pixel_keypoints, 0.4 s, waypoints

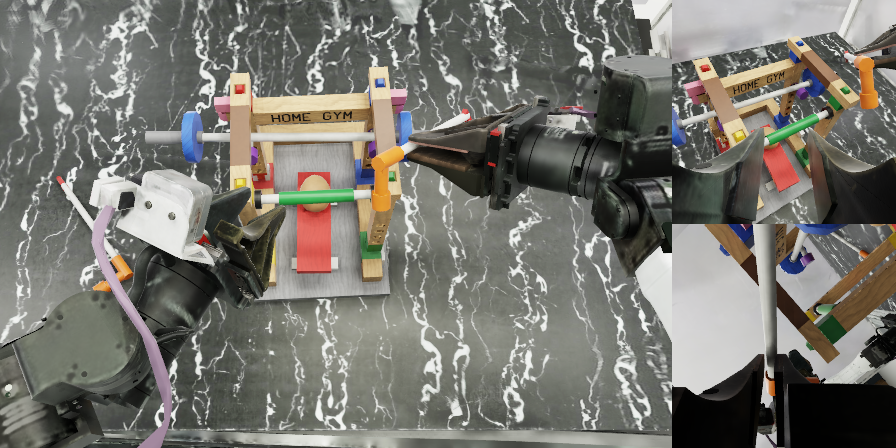R 87 -76 572, -79 -27 55, 2 89 46, 9. L -69 -15 528, 48 -79 38, 87 38 -30, 32. Camera 803, 2 -34 -94

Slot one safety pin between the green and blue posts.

R695394525573337499570366493 L417641484503460445456438452
